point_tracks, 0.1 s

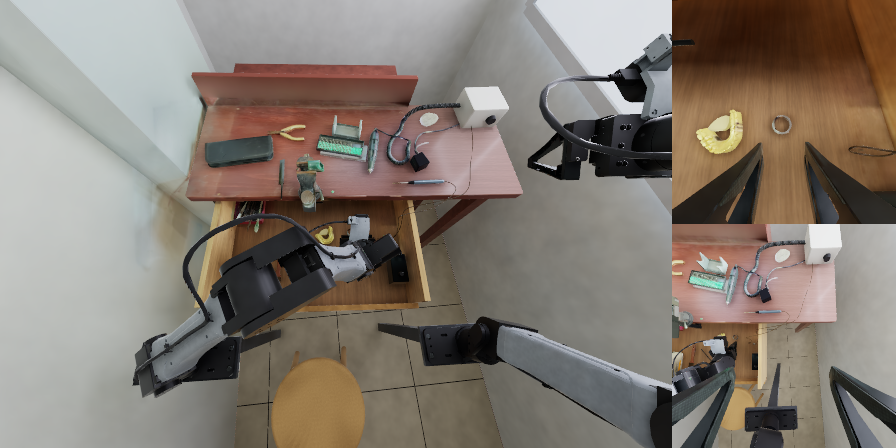R 347 -95 329, -2 -11 99, 100 -3 2, 98. L 58 45 722, -4 -32 95, 100 -1 4, 44. Camera 574, 3 -39 -92
0: (706.9, 136.6, 0.210)
1: (531.3, 160.4, 0.328)
2: (609.4, 158.8, 0.330)
10: (359.2, 254.5, 0.608)
11: (363.8, 237.7, 0.723)
12: (344.1, 238.1, 0.721)

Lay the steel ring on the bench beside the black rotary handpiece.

0: (707.2, 136.5, 0.210)
1: (531.4, 160.3, 0.328)
2: (609.5, 158.7, 0.330)
10: (358.0, 251.9, 0.626)
11: (362.7, 235.9, 0.741)
12: (343.5, 236.2, 0.738)
